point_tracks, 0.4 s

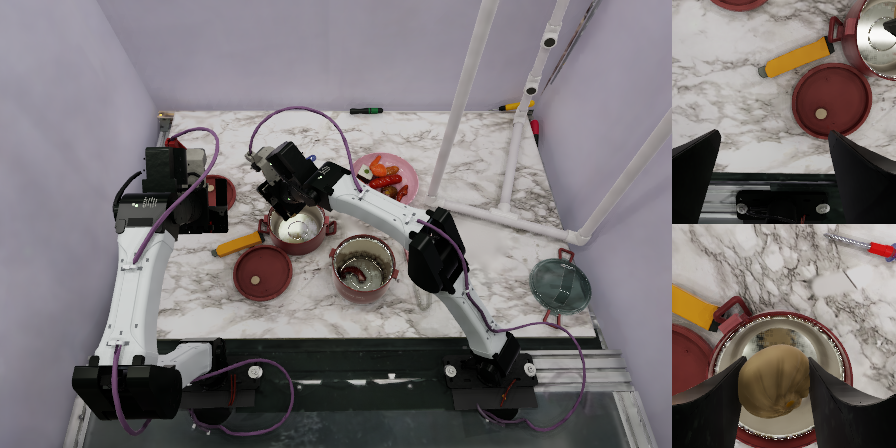R -124 -48 1018, -50 1 86, 61 -70 36, 49. L -275 -3 855, -3 -9 100, 100 -2 3, 86. Camera 972, 1 -49 -87
0: (307.0, 201.7, 0.914)
1: (275.7, 214.2, 1.005)
2: (294.3, 194.7, 1.030)
10: (182.1, 228.4, 0.736)
11: (227.9, 222.1, 0.857)
12: (175.5, 223.0, 0.854)

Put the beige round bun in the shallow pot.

0: (308.5, 213.8, 0.970)
1: (279.2, 222.5, 1.062)
2: (295.1, 205.8, 1.084)
10: (182.1, 228.4, 0.736)
11: (227.9, 222.0, 0.857)
12: (175.5, 223.0, 0.854)
